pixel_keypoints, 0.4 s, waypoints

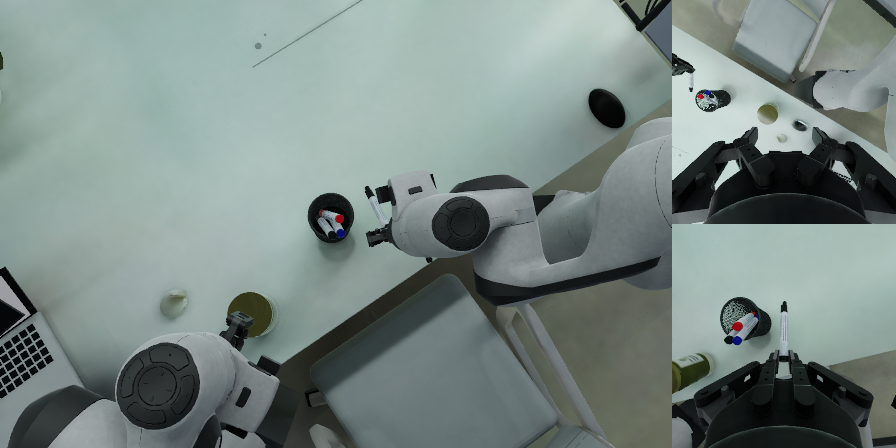R 101 14 1032, -17 4 98, 95 -25 18, 15. L -156 197 802, -2 18 98, -44 88 -17, 85. Camera 1159, 1 -16 -99

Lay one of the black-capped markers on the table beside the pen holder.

R560539574541522567551517562 L374716500
